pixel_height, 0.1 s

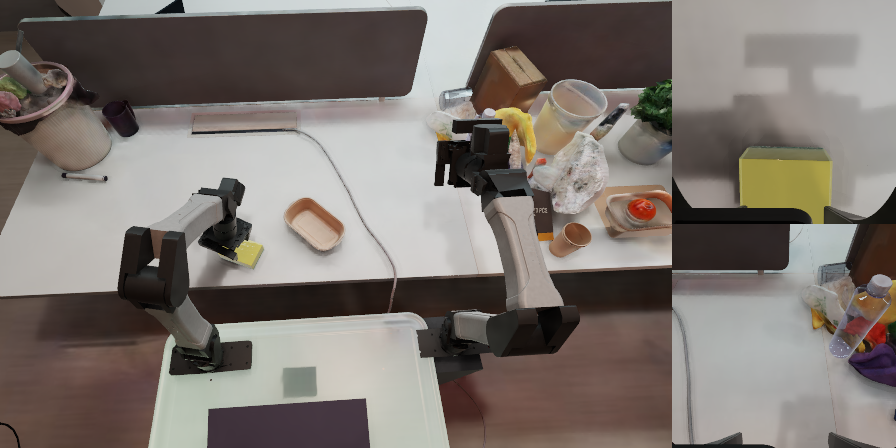R 279 706 523, -4 63 78, 100 0 5, 74. L -274 928 428, -24 97 6, 35 3 94, 57. Camera 957, 0 88 48, 100 0 0

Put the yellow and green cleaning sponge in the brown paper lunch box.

R453175251 L241250031500501500492
